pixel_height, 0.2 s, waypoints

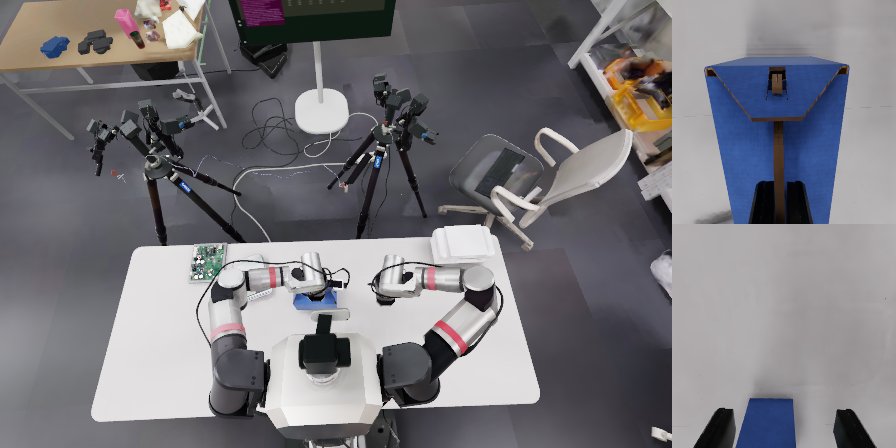R 159 1211 271, 0 100 0, 0 0 -100, 60. L -94 1266 300, 0 100 0, 0 0 -100, 5. Camera 1442, -1 91 42, 100 1 0

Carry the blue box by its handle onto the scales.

R382293231500500500501 L317288194500500500495
